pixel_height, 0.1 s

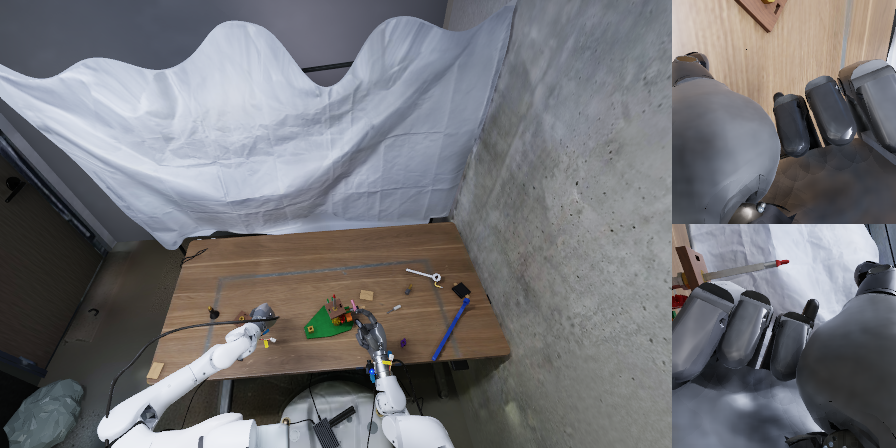R 42 1034 480, -80 -50 33, -7 -48 -88, 43, tips -73 -140 221, -72 -192 222, -31 -144 124, -10 -148 121, 4 -150 111. L -351 1207 533, -59 78 20, 37 4 93, 74, tips -62 120 229, -62 208 230, -23 143 133, -4 147 129, 11 154 118. Camera 1311, -2 75 67, 100 3 0

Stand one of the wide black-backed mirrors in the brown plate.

R357318277500500500502t500499500i500500500m500500500r500500500l500500500 L256333083499496503502t500500500i500500500m500500500l500500500
